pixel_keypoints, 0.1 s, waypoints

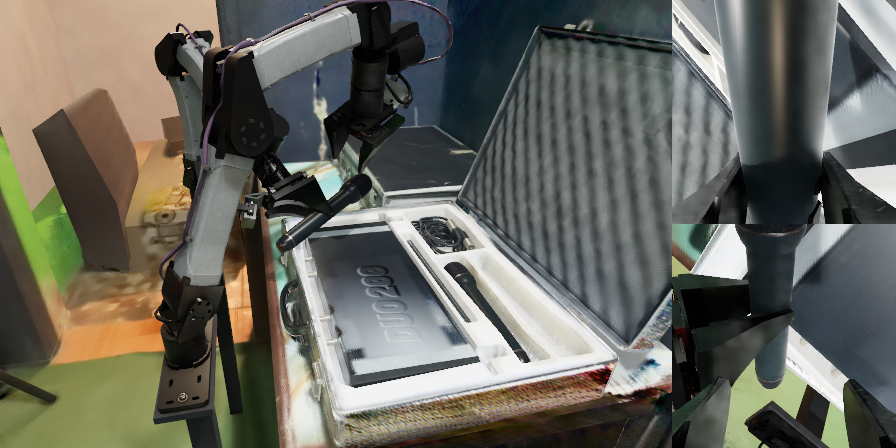R 27 -123 832, -2 63 78, 76 52 -40, 56. L -28 -20 901, 59 79 -15, -29 39 88, 34. Camera 529, 0 -88 -47

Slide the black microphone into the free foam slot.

R516318496496383499530413498 L453402482489474466493460481
